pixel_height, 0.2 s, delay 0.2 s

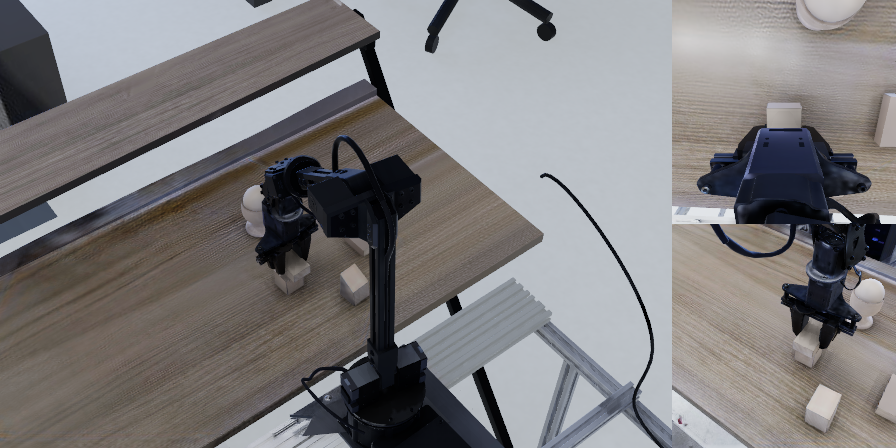R -69 976 841, 0 100 1, 76 0 65, 29. Camera 1032, 0 73 68, 100 0 0

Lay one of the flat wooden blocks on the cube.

R288265044498501500493
